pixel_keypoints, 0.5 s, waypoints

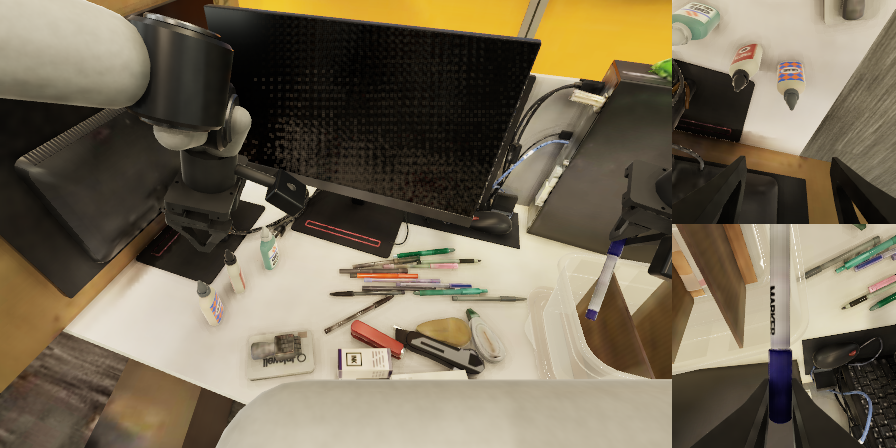R 372 15 429, 2 51 86, -89 -38 25, 13. L -165 6 436, -26 66 70, -3 72 -69, 55. Base. Camera 538, 0 -69 -72

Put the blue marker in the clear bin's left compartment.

R843499605782563588759555582 L375397500366542496383476503
